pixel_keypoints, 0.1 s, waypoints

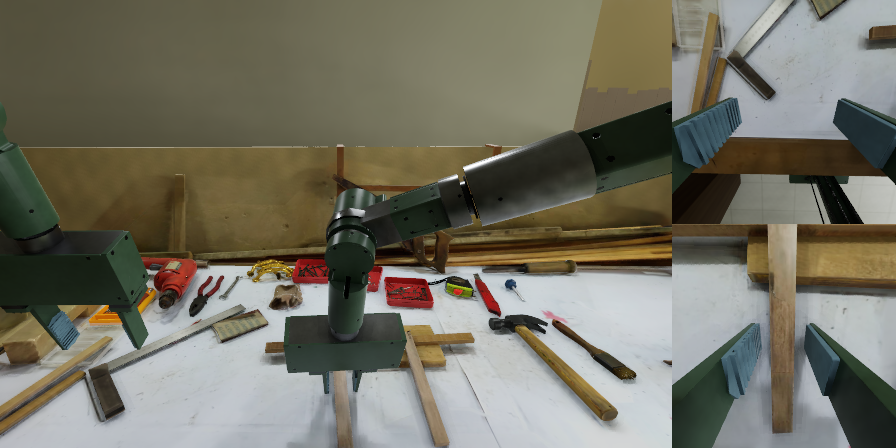R 7 250 508, -2 77 63, 100 -2 6, 39. L -301 144 412, 0 83 55, 100 -1 0, 86. Base. Camera 428, 0 -95 -32

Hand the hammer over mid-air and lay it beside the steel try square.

R508674501488736500522733500 L224560500311666501227667501
